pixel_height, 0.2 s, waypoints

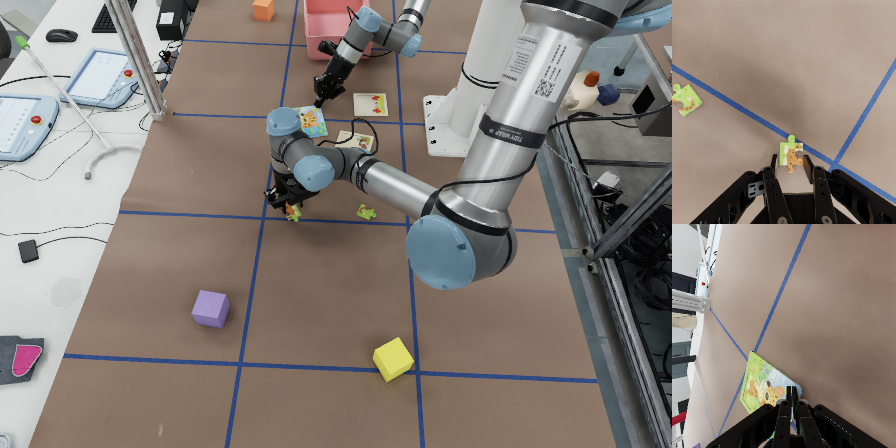R -37 998 1162, -50 82 -29, 71 58 41, 5. L -100 993 738, 0 100 0, -87 0 -49, 46. Camera 1017, 2 82 57, 100 -2 0

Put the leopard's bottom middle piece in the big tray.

R319104017501500499500 L292211013500502500501
